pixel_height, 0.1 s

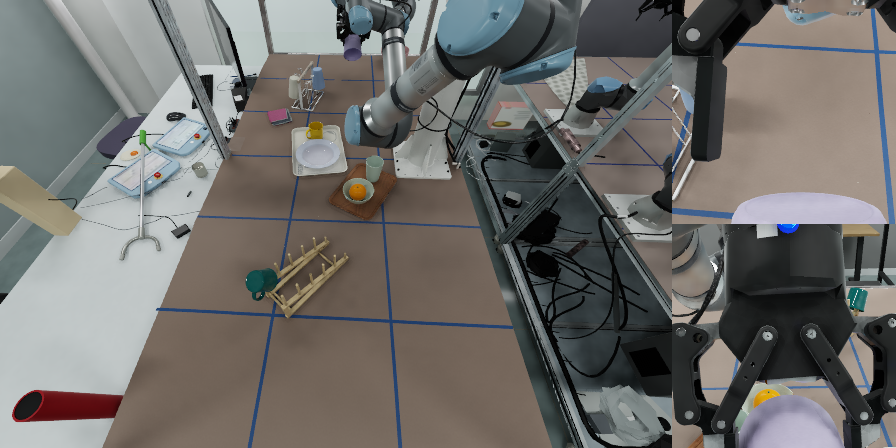R 71 448 1355, -4 48 -88, -100 0 4, 82. L 68 486 1299, -1 85 52, 100 0 1, 71. Camera 914, -1 82 57, 100 1 0

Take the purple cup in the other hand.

R353024475500500500501 L352044428501475485459
